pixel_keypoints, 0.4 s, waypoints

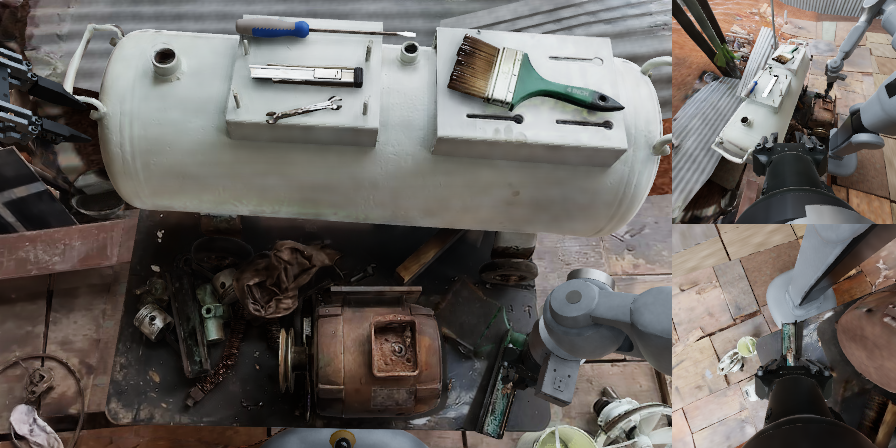R 292 272 932, -7 52 85, -92 -37 15, 14. L -279 -113 600, 56 16 81, 28 89 -37, 42. Camera 1013, 0 -38 -92

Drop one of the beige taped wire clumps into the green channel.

R697703511676739511665732509 L132285500249384499243309501
